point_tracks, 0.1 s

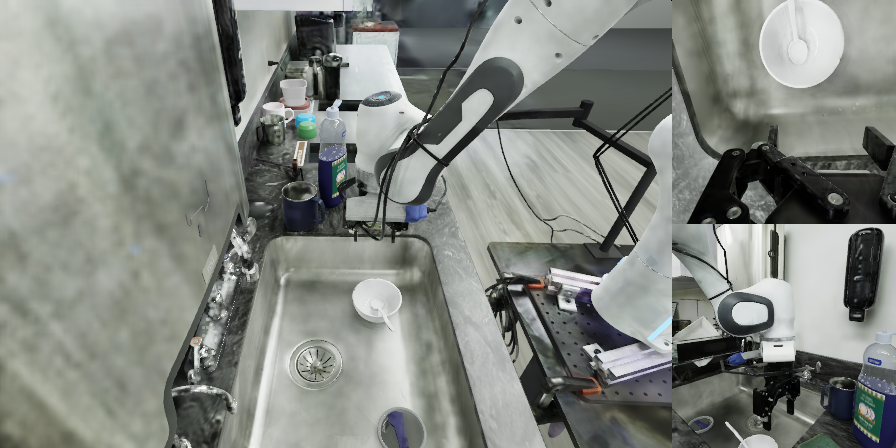R 90 36 858, 4 73 68, -100 -3 9, 82. Camera 736, 0 -78 -62
0: (376.2, 199.7, 0.776)
1: (396.1, 240.1, 0.853)
2: (352.7, 238.6, 0.862)

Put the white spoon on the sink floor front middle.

0: (384.3, 209.8, 0.752)
1: (405.5, 253.5, 0.821)
2: (360.1, 254.8, 0.824)
